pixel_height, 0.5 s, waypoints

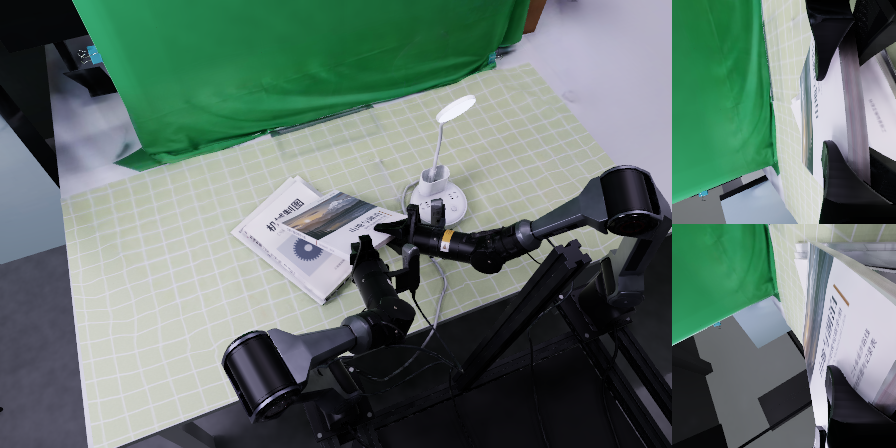R 93 907 525, -88 29 37, 8 87 -48, 13. L 44 877 464, -22 49 84, 8 87 -48, 13. Camera 1040, 0 86 51, 100 0 0

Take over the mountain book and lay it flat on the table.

R386225139508505507487 L354250174506500500548
